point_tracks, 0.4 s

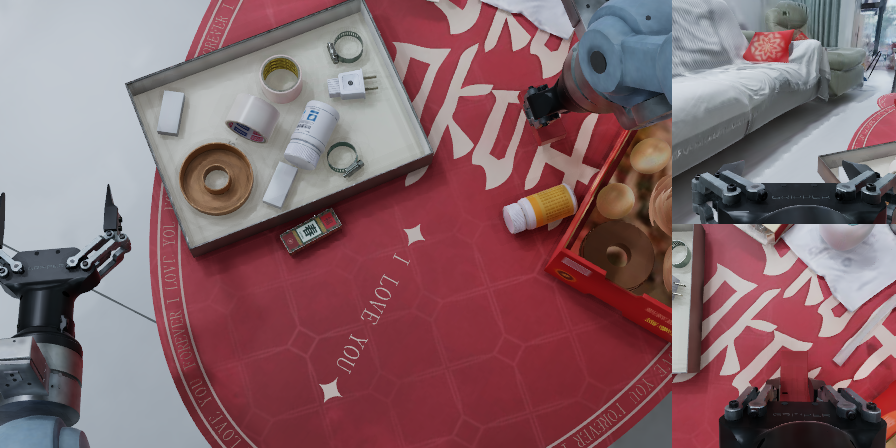R 229 -122 1115, -7 8 99, 94 -34 9, 30. L -281 -36 1021, -8 -84 53, 100 -8 3, 104. Camera 1101, 0 -27 -96
0: (578.7, 90.0, 0.995)
1: (523.9, 120.6, 1.112)
2: (565.9, 105.5, 1.117)
10: (47.8, 292.7, 0.957)
11: (118.0, 183.1, 1.023)
12: (-5.6, 192.5, 1.019)

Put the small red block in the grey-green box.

0: (517.7, 77.5, 0.965)
1: (480.8, 106.2, 1.083)
2: (498.0, 99.7, 1.085)
